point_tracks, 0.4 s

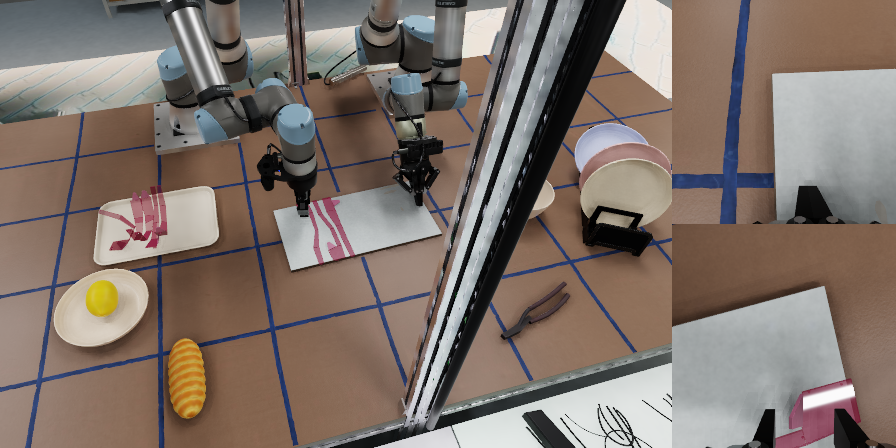R -83 -42 1224, -1 56 83, -4 -83 55, 36. L 221 -58 1251, 14 96 24, -97 18 -17, 0. Camera 918, 0 -67 -75
0: (301.7, 178.7, 1.125)
1: (304.3, 216.9, 1.209)
2: (304.2, 199.4, 1.240)
10: (414.5, 157.5, 1.222)
11: (415.4, 203.0, 1.249)
12: (422.5, 201.7, 1.253)

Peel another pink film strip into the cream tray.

0: (301.7, 180.1, 1.125)
1: (304.3, 217.6, 1.210)
2: (304.2, 201.1, 1.239)
